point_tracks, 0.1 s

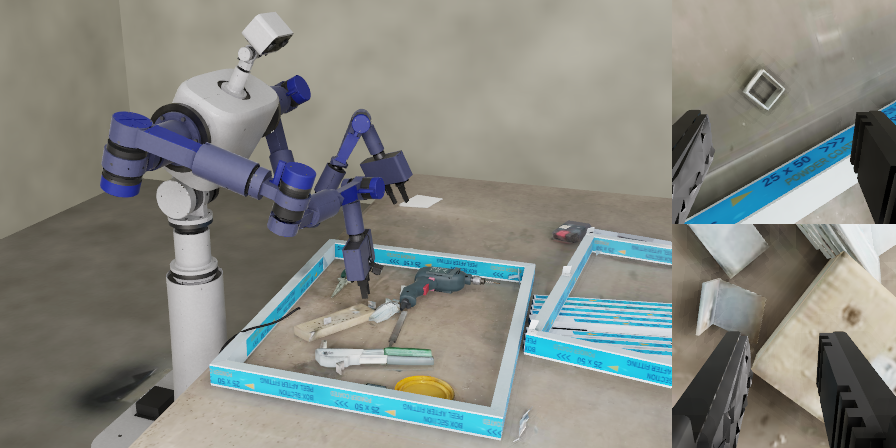R 77 177 1873, 16 94 31, -24 34 -91, 19. L 199 -77 2232, 43 85 30, 69 -10 -71, 40. Base. Camera 871, 0 -94 -34
0: (358.4, 249.1, 1.836)
1: (366.9, 288.6, 1.891)
2: (363.9, 294.9, 1.856)
10: (384.0, 165.3, 2.196)
11: (407.3, 197.9, 2.211)
12: (392.6, 200.3, 2.253)
base: (0.000, 0.000, 0.000)

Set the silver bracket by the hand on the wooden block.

0: (363.3, 248.0, 1.869)
1: (372.5, 287.5, 1.920)
2: (367.6, 293.2, 1.887)
10: (384.0, 165.3, 2.196)
11: (407.2, 197.9, 2.211)
12: (392.7, 200.3, 2.253)
